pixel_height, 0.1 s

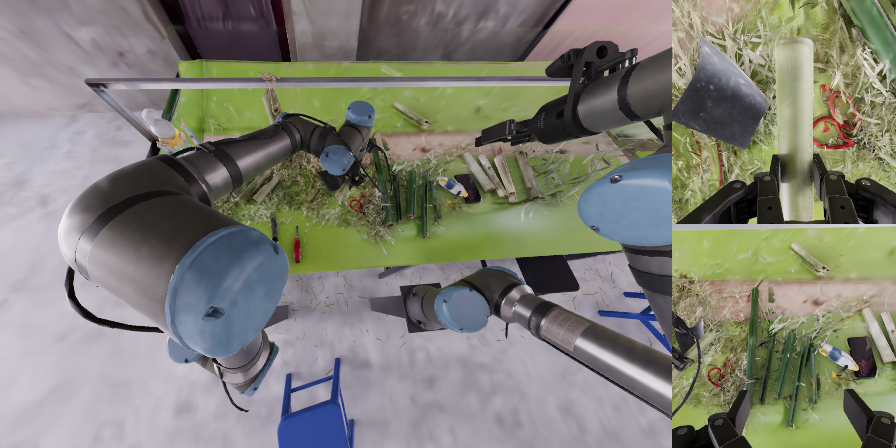R 398 330 357, -3 87 50, 100 -1 8, 88. L 73 641 439, 0 100 0, 86 0 -50, 32. Camera 760, 4 92 38, 100 -4 0

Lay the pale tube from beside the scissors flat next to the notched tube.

L328183121502498499468
